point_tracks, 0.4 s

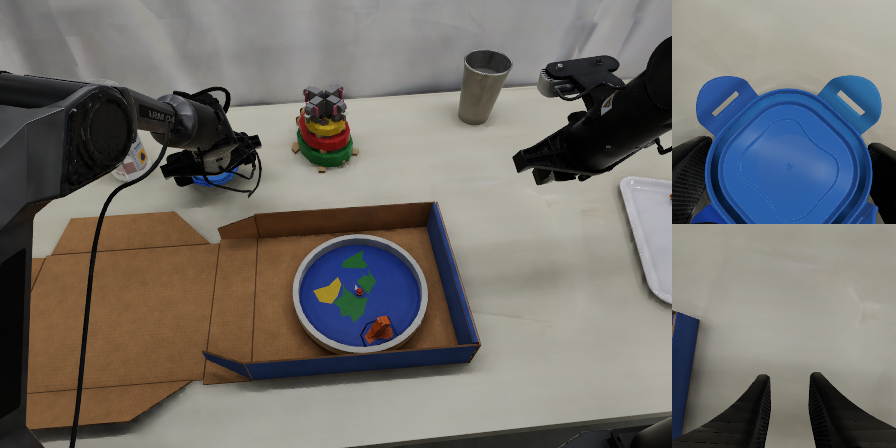R 277 -68 541, -7 26 96, 98 -18 12, 21. L -222 -107 762, -26 8 96, 89 -37 27, 87. Camera 548, -2 -63 -78
0: (618.7, 126.1, 0.425)
1: (537.0, 173.5, 0.539)
2: (566.6, 168.3, 0.544)
10: (211.5, 148.1, 0.647)
11: (241.6, 155.3, 0.777)
12: (184.3, 174.7, 0.748)

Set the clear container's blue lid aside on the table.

0: (618.6, 126.2, 0.426)
1: (536.9, 173.7, 0.539)
2: (566.5, 168.5, 0.544)
10: (211.6, 152.5, 0.652)
11: (244.0, 159.0, 0.784)
12: (180.3, 180.5, 0.751)
